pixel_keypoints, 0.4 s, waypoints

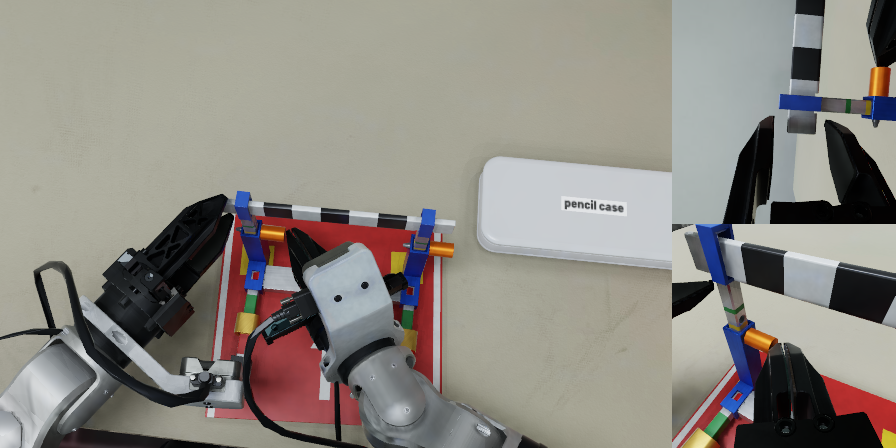R -33 14 644, -47 -73 50, 88 -45 17, 0. L -91 -5 593, 64 -71 27, 0 36 93, 35. Camera 689, 0 -35 -94

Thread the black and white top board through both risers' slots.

R554729465469556469491539469 L233685492355528497341488489
